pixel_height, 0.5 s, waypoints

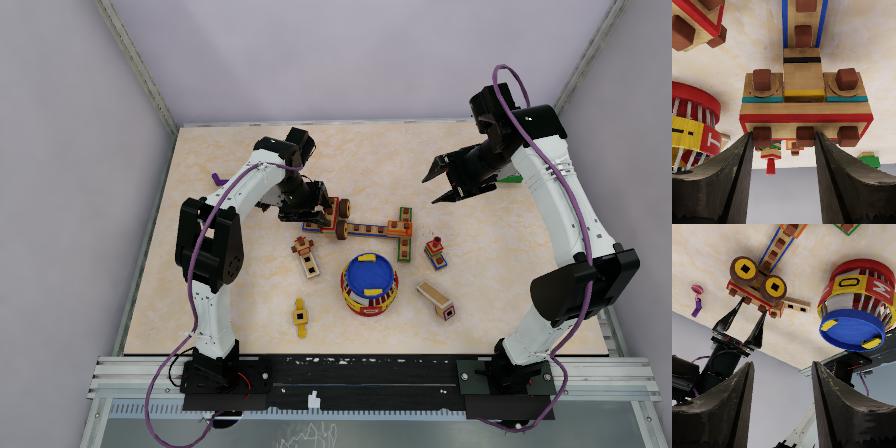R 177 691 476, -32 92 22, 34 32 -88, 44. L -61 858 520, 24 97 -2, 12 -1 99, 45. Camera 959, -3 87 50, 100 4 0

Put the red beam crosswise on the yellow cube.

R436188268500500500501 L323213111500499500486
